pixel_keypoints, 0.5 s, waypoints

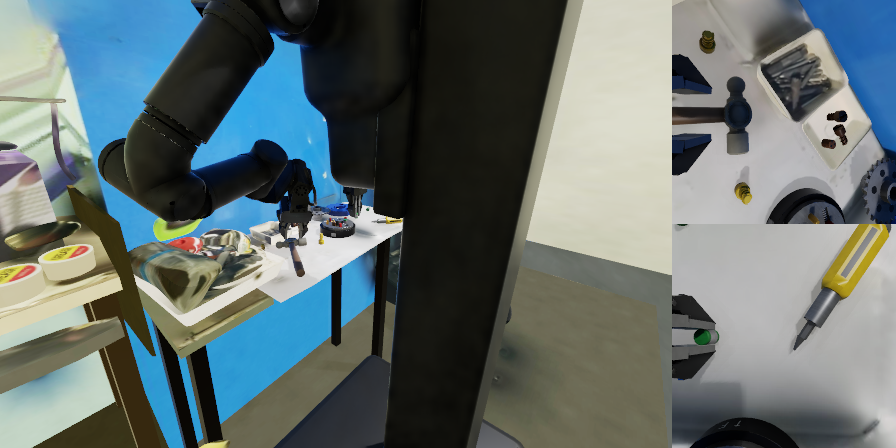R 73 -45 1171, 0 94 35, -68 26 -68, 14. L -123 25 865, -17 64 74, 97 -3 25, 35. Camera 393, 0 -94 -35

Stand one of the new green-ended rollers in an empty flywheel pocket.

R519419487520465484517467491 L460469500468512501446513499
